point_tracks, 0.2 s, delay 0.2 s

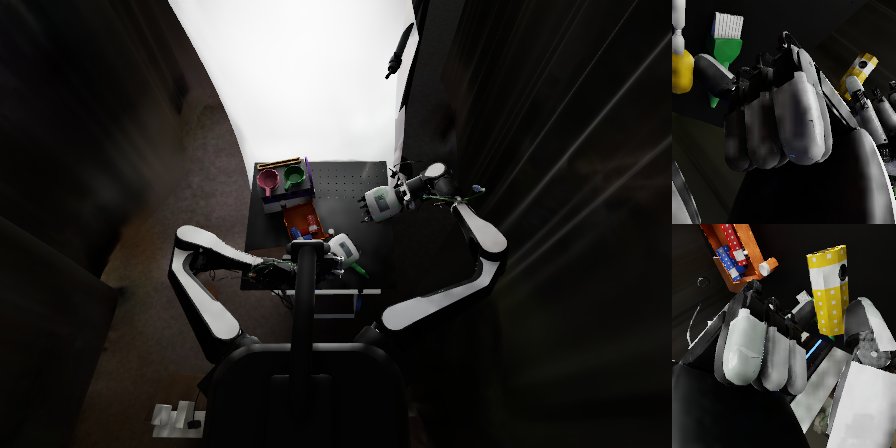R 131 -22 1193, -3 65 76, 97 -17 18, 25, tips 37 96 70, 38 46 75, 23 74 6, 39 72 -7, 54 70 -19. L -3 136 1191, 18 66 73, 71 -60 37, 13, tips 35 -94 73, 35 -53 74, 19 -74 13, 34 -73 -1, 48 -73 -14. Camera 1163, -1 -46 -89
0: (382.2, 189.9, 1.102)
1: (370.7, 218.3, 1.189)
2: (384.3, 216.0, 1.197)
3: (0.037, 0.096, 0.070)
4: (0.038, 0.046, 0.075)
5: (0.023, 0.074, 0.006)
6: (0.039, 0.072, -0.007)
7: (0.054, 0.070, -0.019)
10: (327.8, 243.3, 1.104)
11: (338.9, 263.7, 1.197)
12: (331.3, 270.5, 1.185)
13: (0.035, -0.094, 0.073)
14: (0.035, -0.053, 0.074)
15: (0.019, -0.074, 0.013)
16: (0.034, -0.073, -0.001)
17: (0.048, -0.073, -0.014)

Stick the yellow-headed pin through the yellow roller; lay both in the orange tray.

0: (381.4, 190.3, 1.099)
1: (373.6, 218.0, 1.189)
2: (379.6, 216.9, 1.193)
3: (0.037, 0.097, 0.070)
10: (308.8, 209.2, 1.110)
11: (321.8, 229.4, 1.208)
12: (318.8, 234.4, 1.199)
